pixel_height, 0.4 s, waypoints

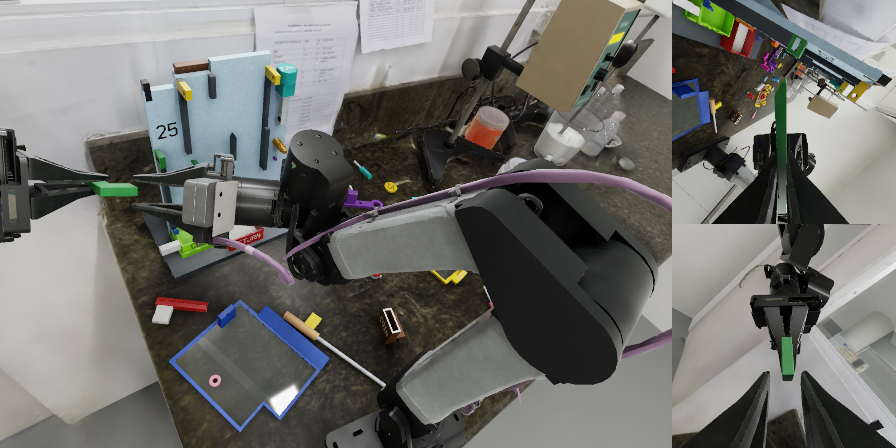R -145 326 299, -99 -7 -14, -3 -80 60, 25. L -202 330 306, 77 35 54, -4 -81 58, 6. Camera 597, 15 74 66, 98 -20 0

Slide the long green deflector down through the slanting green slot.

R130191275501498501499 L095183268500500500494
